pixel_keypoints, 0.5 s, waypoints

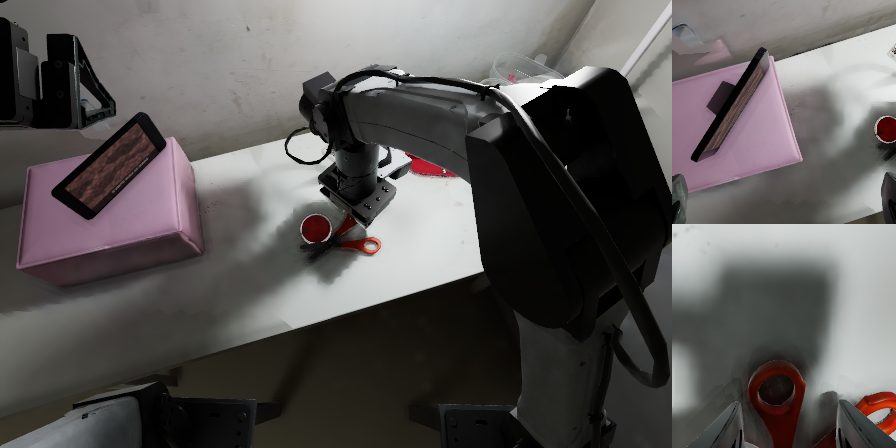R 34 -18 607, 4 47 88, 73 59 -35, 46. L -257 -106 325, 3 -7 100, 100 0 -3, 98. Camera 569, -2 -42 -91

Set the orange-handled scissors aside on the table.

R523430524508471520534504528
